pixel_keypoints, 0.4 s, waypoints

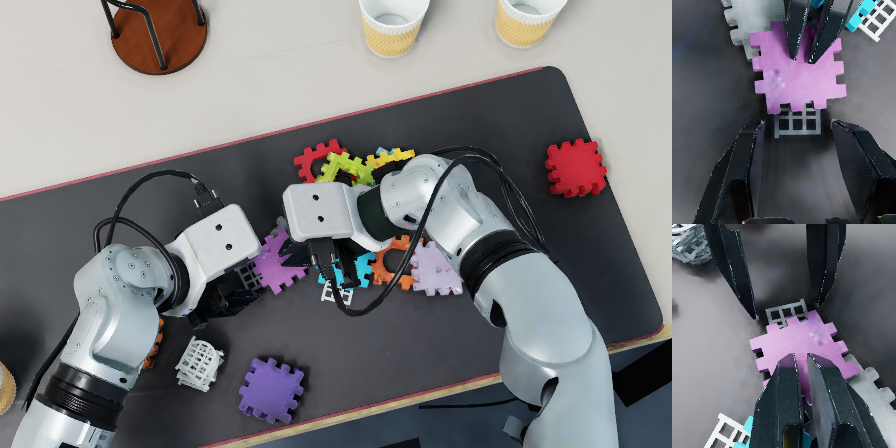R -45 31 946, -77 36 53, -22 -92 31, 7. L -92 52 947, 53 2 85, 47 83 -31, 41. Camera 929, 0 -32 -95

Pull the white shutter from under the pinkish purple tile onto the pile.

R552485502458569504453537503 L323585503417612505395547501
